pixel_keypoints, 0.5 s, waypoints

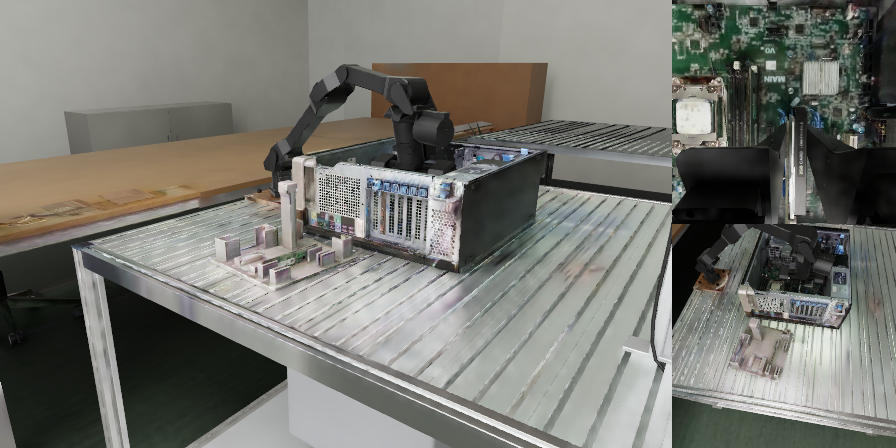R 181 -63 1140, 20 83 53, 79 19 -59, 12. Camera 373, 0 -95 -30

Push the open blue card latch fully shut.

R573390500570458505588463496
